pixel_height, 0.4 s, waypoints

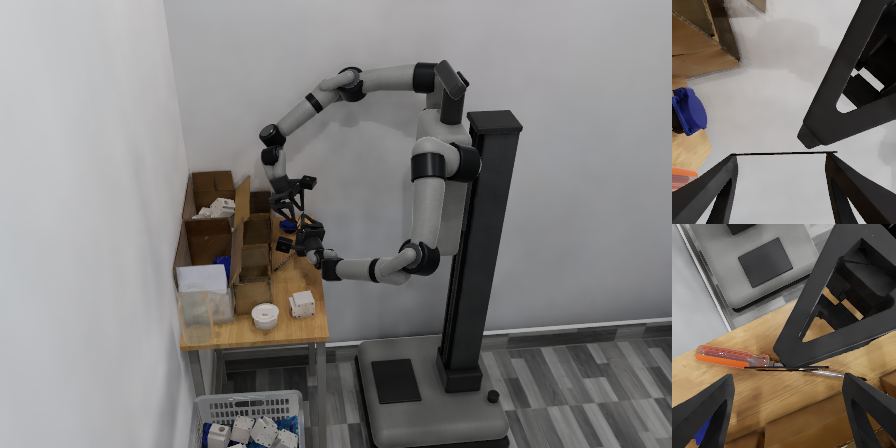R -120 1086 1642, 41 90 -13, -33 1 -94, 66. L -103 1117 1631, -34 -15 93, 26 -96 -6, 56. Camera 1247, 0 56 83, 100 0 0

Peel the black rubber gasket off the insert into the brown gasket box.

R299218148500500499501 L302224130500500500498
